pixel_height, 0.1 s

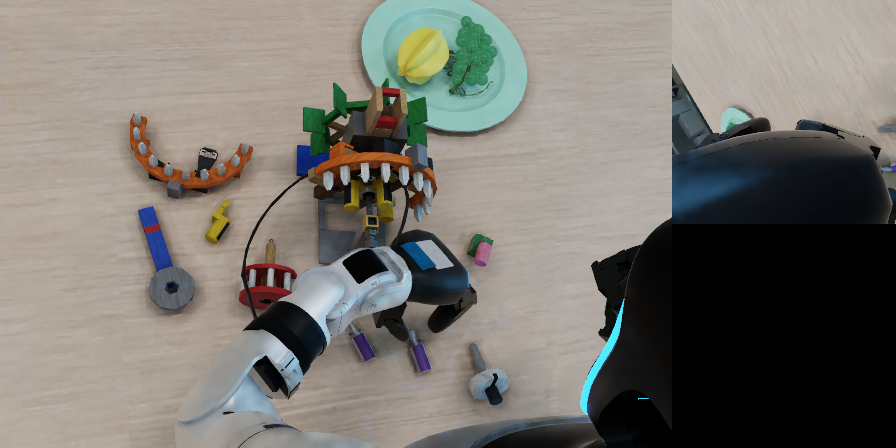R 393 546 217, 20 79 58, -37 61 -70, 22, tips -33 70 132, -34 98 125, -59 42 53. L 227 689 204, 14 87 -48, 95 1 30, 24, tips 25 67 118, 25 100 120, 54 44 49. Camera 728, 17 89 42, 98 -19 0

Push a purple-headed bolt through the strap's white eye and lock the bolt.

R624282183500500500506t500501500 L419334029500500500498t500500500i500500500
